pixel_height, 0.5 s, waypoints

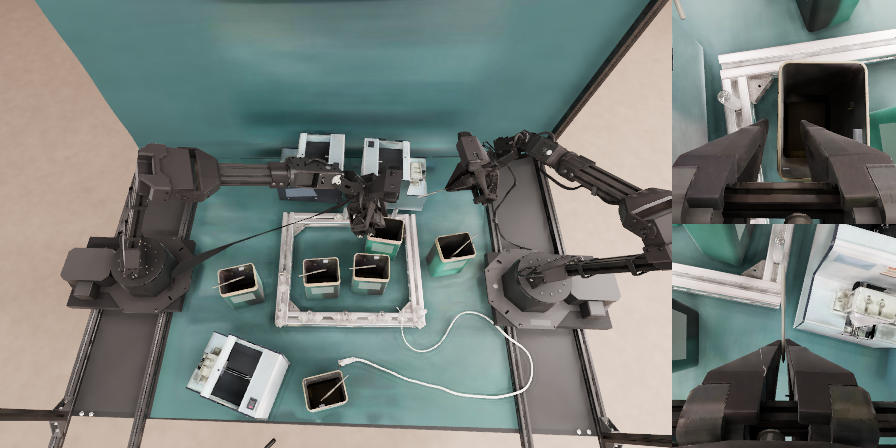R 285 818 509, -57 82 -3, -15 -7 99, 1. L 125 863 444, 59 80 -11, -16 -1 -99, 23. Camera 979, 1 89 45, 100 -1 0

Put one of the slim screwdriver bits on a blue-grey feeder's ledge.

R446182131492526517499 L402207176501499495501
